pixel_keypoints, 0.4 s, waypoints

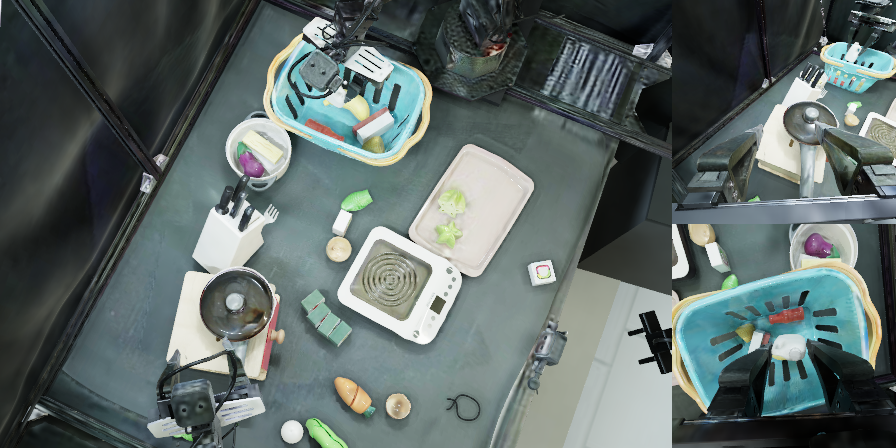R 1 -226 1211, -23 52 83, -81 -58 14, 40. L -190 179 1017, -19 -78 59, 98 -21 3, 62. Camera 1250, 0 -27 -96

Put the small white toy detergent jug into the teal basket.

R516246541505324540496314536 L374809500395679500339698500
